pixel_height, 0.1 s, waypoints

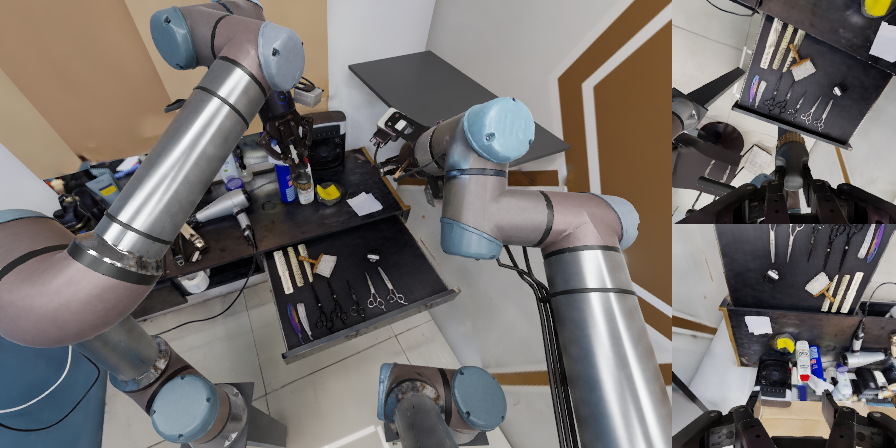R 116 418 496, -26 72 65, -92 2 -39, 64. L -83 416 498, 29 90 -32, 74 0 67, 21. Camera 921, 0 78 63, 100 0 0

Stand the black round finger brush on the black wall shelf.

R340171505512475509499 L299166504500500501480
